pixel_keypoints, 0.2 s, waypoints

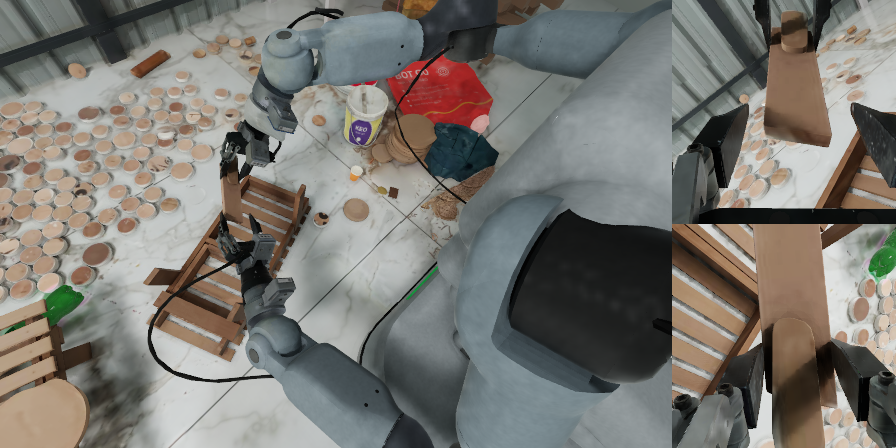R -246 -111 741, -55 62 56, -74 -4 -68, 42. L -225 -18 717, -39 -80 46, 73 4 68, 66. Camera 933, 13 -46 -88

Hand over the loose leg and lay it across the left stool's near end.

R416371500405431494386428507 L413548508418483509380480503
